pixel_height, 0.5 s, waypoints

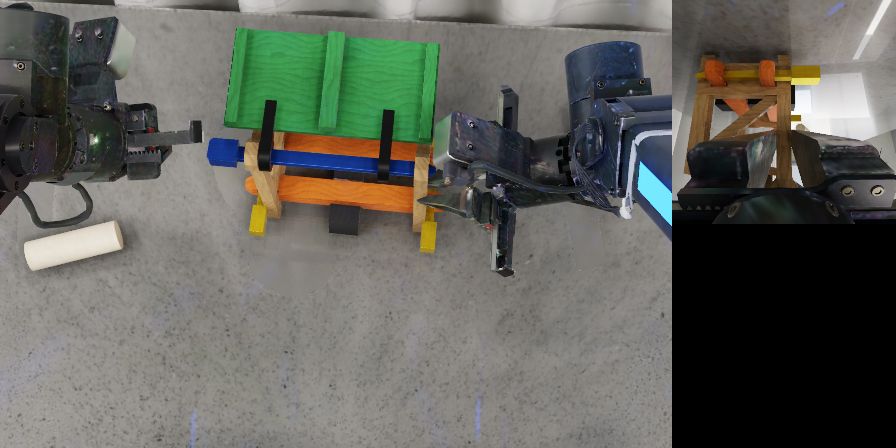R 88 742 305, -79 60 9, -11 -1 -99, 14. L -154 687 326, 37 84 39, -93 36 11, 0. Camera 834, 0 94 35, 100 0 0

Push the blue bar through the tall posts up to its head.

R427189101501499504486 L161146148500500500500
